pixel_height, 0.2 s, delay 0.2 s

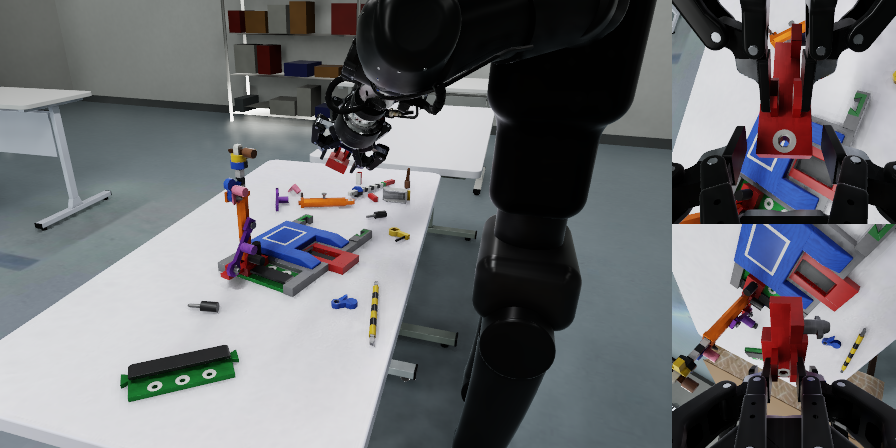R 16 248 937, -42 75 -52, 90 43 -10, 23. L 5 261 904, -25 67 70, 90 42 -9, 59. Camera 470, 0 40 92, 100 0 0

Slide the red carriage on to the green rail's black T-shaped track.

R344149223500500500477 L341156223500500500501
